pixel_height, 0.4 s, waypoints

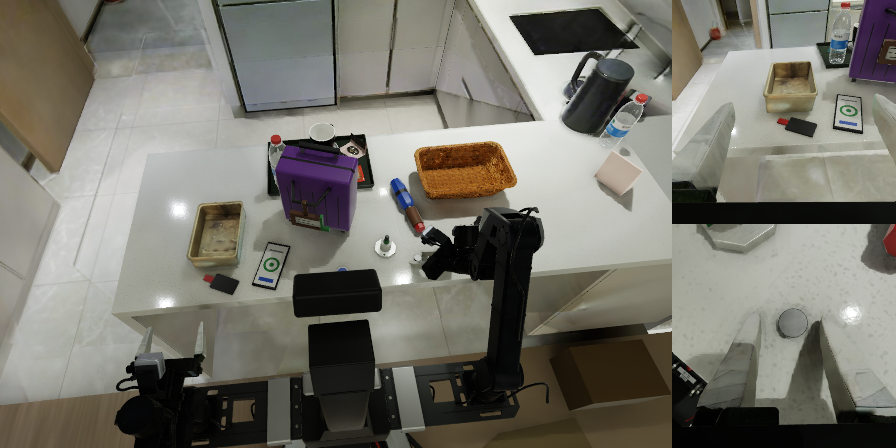R 224 1006 540, -51 71 49, 70 0 72, 41. L -345 777 247, -6 3 100, 100 -1 6, 99. Camera 1018, -2 83 55, 100 2 0

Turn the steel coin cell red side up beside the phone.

R419258011501501500494
